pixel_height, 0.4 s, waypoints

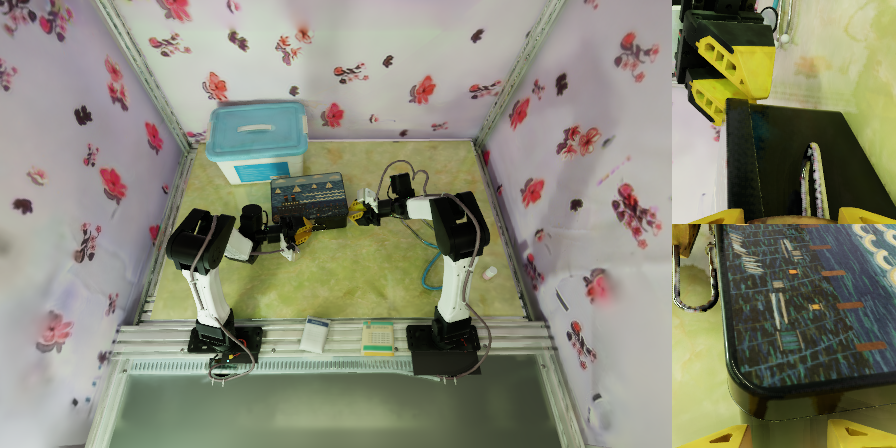R 52 883 547, -93 36 6, 2 -9 100, 23. L -85 878 485, 94 21 26, -14 96 -26, 29. Camera 950, 0 87 50, 100 0 0

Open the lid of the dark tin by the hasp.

R351214067500501499499 L309234071498502504491
